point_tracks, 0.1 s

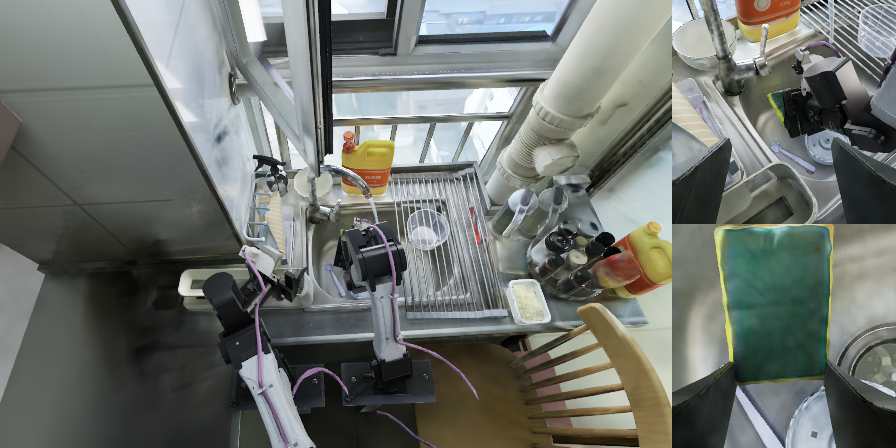R 44 104 1198, -3 -32 95, 98 18 10, 59. L -106 88 841, 54 -65 53, 84 46 -28, 69. Camera 982, 0 -50 -87
0: (352.3, 272.5, 1.085)
1: (337.6, 253.8, 1.194)
2: (361.3, 258.0, 1.202)
10: (255.3, 302.3, 0.777)
11: (305.7, 272.0, 0.828)
12: (274.3, 252.8, 0.854)

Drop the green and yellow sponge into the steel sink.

0: (351.4, 272.7, 1.086)
1: (333.8, 253.4, 1.193)
2: (362.2, 258.8, 1.205)
10: (255.3, 302.4, 0.777)
11: (305.9, 272.2, 0.828)
12: (274.1, 252.8, 0.854)
